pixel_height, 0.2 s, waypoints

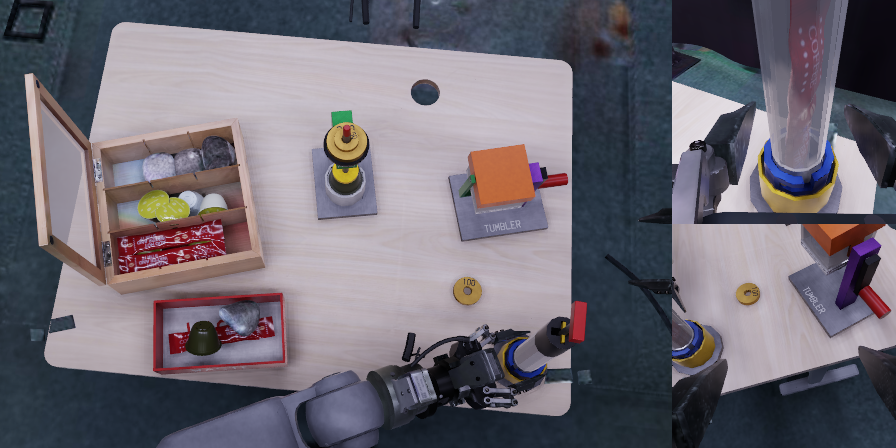R 402 976 254, -64 74 18, 27 0 96, 88. L 273 1060 128, 89 34 29, 31 0 -95, 59. Camera 1165, 0 96 29, 100 0 0

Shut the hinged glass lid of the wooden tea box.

R637251188500500500501 L512362115500500499501
